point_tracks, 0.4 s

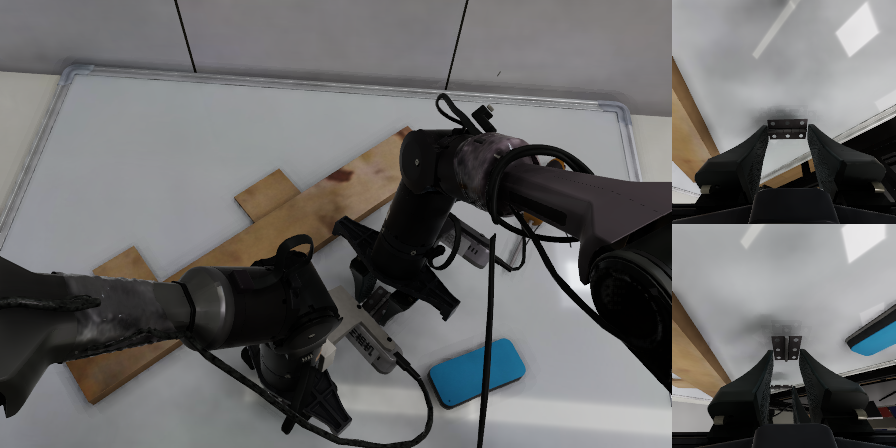R 49 96 696, -23 70 67, 74 57 -34, 32. L -53 183 648, -9 55 83, 68 65 -35, 48. Camera 704, 0 -49 -87
0: (408.5, 234.9, 0.615)
1: (360.7, 290.5, 0.705)
2: (394.1, 317.5, 0.687)
10: (291.5, 347.8, 0.548)
11: (308.4, 411.4, 0.635)
12: (268.9, 365.7, 0.660)

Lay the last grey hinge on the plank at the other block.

0: (409.1, 229.3, 0.606)
1: (363.2, 287.6, 0.695)
2: (392.3, 310.7, 0.680)
10: (290.5, 345.5, 0.541)
11: (306.2, 407.2, 0.630)
12: (270.2, 366.1, 0.652)
